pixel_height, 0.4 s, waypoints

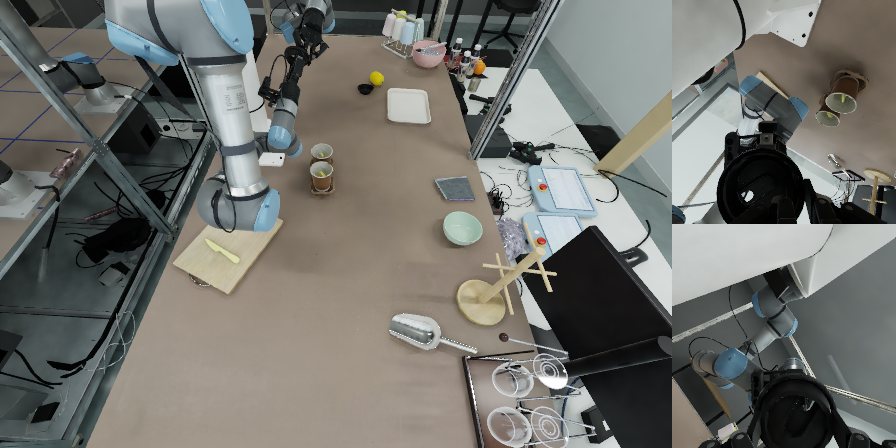R -134 500 1058, 17 -43 89, 45 -76 -46, 74. L -99 511 1073, -14 49 -86, 88 46 11, 17. Camera 914, 1 82 57, 100 -1 0

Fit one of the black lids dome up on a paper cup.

R297059414500500500469 L307060403500500500541
